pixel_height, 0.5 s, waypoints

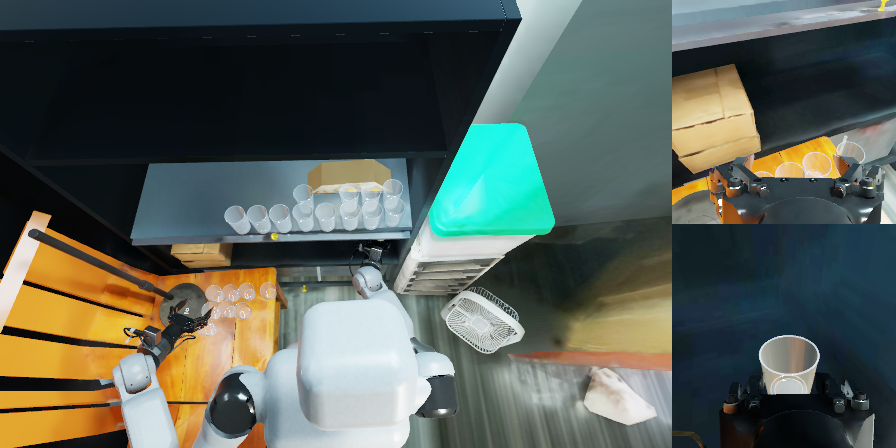R 171 1376 605, 26 50 83, 95 0 -30, 54. L -469 1196 273, 28 58 76, 94 -1 -34, 88. Camera 1447, -1 90 43, 100 1 0

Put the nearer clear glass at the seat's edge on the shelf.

R382234055500500500489
